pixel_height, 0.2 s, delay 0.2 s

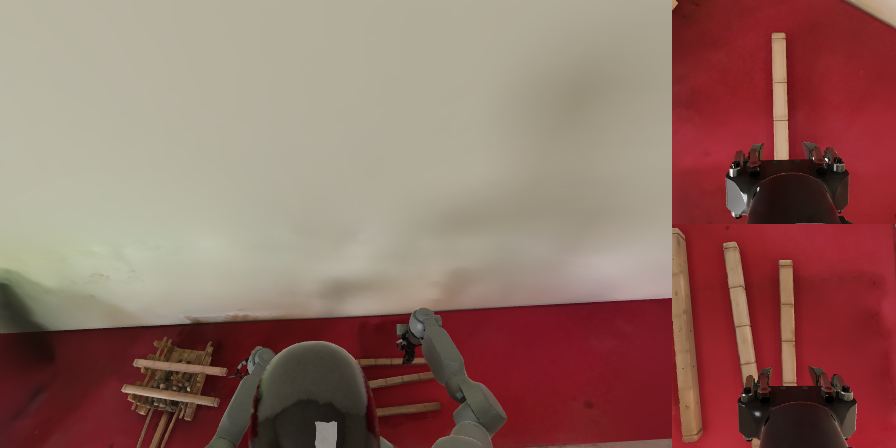R 221 1440 583, -15 99 0, 1 0 100, 55. L -298 1441 487, -6 99 13, 86 -1 52, 55. Camera 1504, -3 74 68, 100 4 0

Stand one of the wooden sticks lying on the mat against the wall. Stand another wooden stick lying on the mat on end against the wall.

R402357063500498499499 L272382062499500501499
